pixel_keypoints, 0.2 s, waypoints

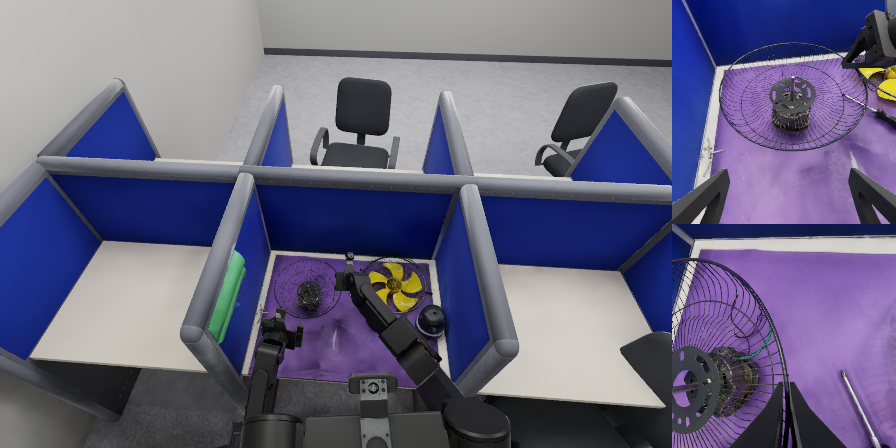R 17 221 1355, -36 14 92, 93 7 35, 4. L -157 323 1163, 20 -31 93, 97 17 -15, 86. Camera 1304, 0 -65 -76

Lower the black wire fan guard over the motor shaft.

R517587503502586504506586501 L440679500469650499437640501
